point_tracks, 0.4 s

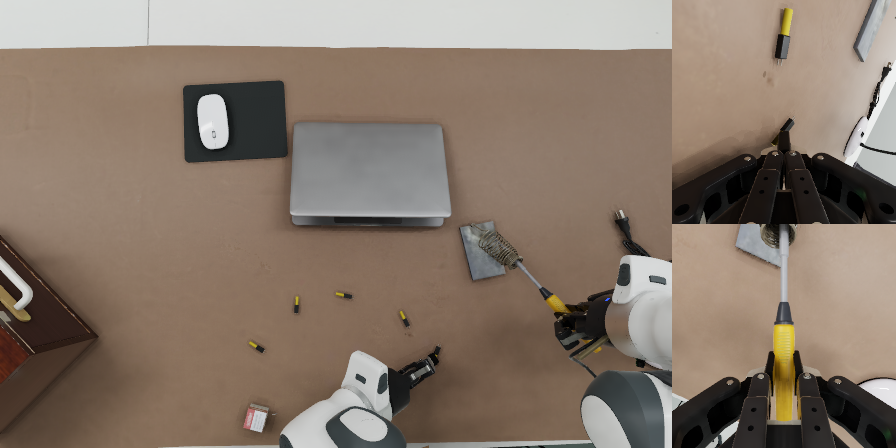R 394 154 735, -2 13 99, 83 -55 9, 19. L 183 262 826, 72 -19 66, 49 -53 -69, 0. Camera 866, 2 -12 -99
0: (612.8, 320.9, 0.616)
1: (558.0, 321.0, 0.733)
2: (575.7, 308.1, 0.737)
10: (391.8, 388.5, 0.747)
11: (435.2, 359.1, 0.819)
12: (428.3, 362.4, 0.833)

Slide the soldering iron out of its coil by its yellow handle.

0: (650.4, 364.1, 0.590)
1: (591.4, 353.2, 0.708)
2: (600.9, 346.1, 0.709)
10: (390.5, 388.0, 0.750)
11: (433.2, 358.6, 0.824)
12: (426.4, 362.0, 0.838)
